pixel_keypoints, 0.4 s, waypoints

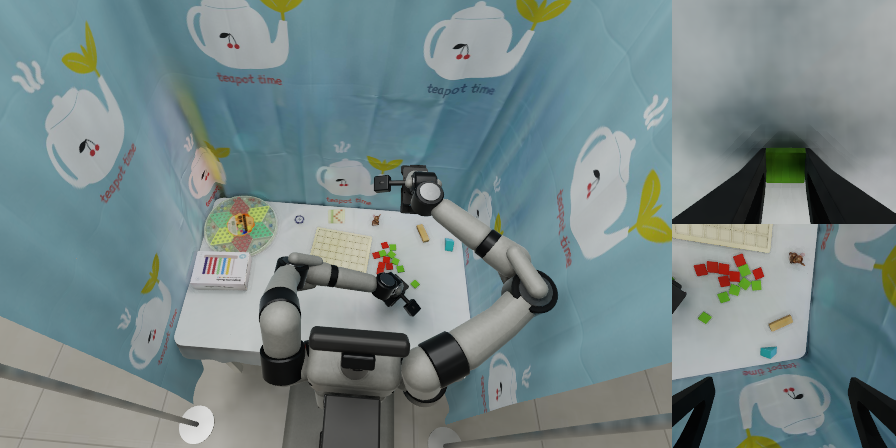R 210 -80 1104, 0 23 97, 6 -97 23, 89. L 187 266 1366, -1 53 85, -73 58 -37, 24. Camera 1314, 2 -52 -85

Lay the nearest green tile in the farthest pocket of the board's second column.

L557587487549612490556603487
